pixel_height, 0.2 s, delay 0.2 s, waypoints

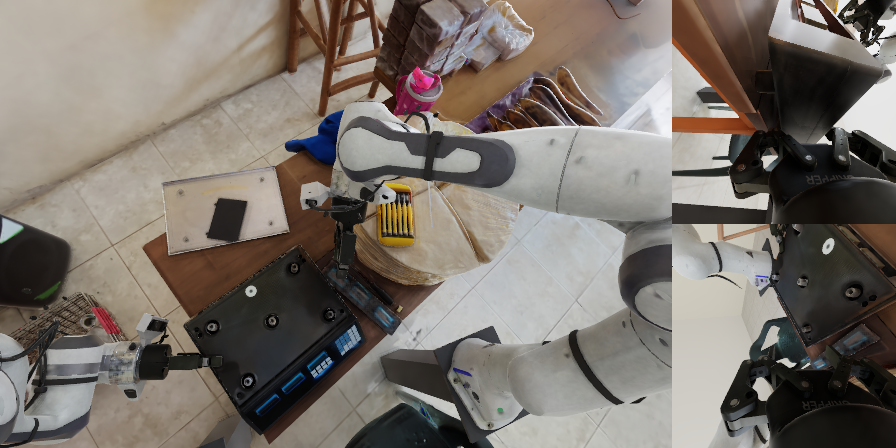R 111 693 156, -6 61 -79, 4 79 61, 88. L -143 855 -34, 100 7 1, 7 -100 0, 70. Camera 914, 14 93 35, 99 -15 0

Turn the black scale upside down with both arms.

R339269220500500500500 L221361066500500498461
